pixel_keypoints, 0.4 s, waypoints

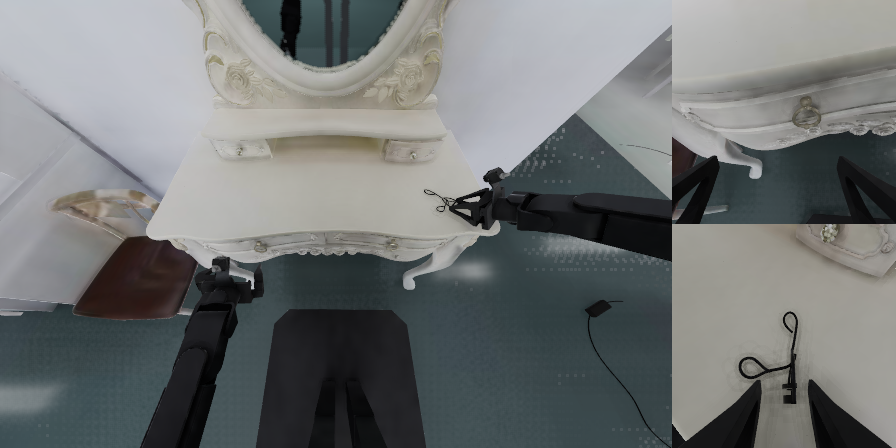R 345 -54 535, -55 -18 81, 71 -61 35, 39. L -262 120 513, -12 -48 87, 99 5 16, 99. Base. Camera 466, 0 -49 -87

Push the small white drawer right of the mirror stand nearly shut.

R687471447621476455633455462 L387621501427566500381565500 B500500500
